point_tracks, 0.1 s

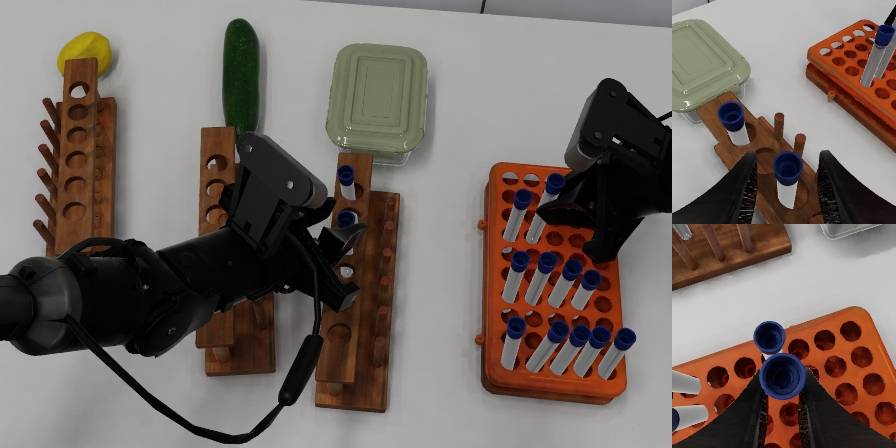R 204 -18 732, -54 19 82, 42 -78 46, 12. L 2 -1 701, 61 -23 76, 70 61 -38, 29. Camera 739, 0 -49 -87
0: (671.4, 172.8, 0.634)
1: (551.1, 217.9, 0.724)
2: (561.0, 191.6, 0.739)
10: (244.6, 259.2, 0.610)
11: (358.6, 240.1, 0.692)
12: (319.5, 206.4, 0.710)

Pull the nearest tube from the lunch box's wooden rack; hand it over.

0: (663.2, 185.8, 0.652)
1: (548.8, 223.1, 0.745)
2: (555.0, 206.6, 0.754)
10: (248.7, 258.6, 0.613)
11: (358.8, 236.1, 0.696)
12: (324.6, 207.1, 0.712)
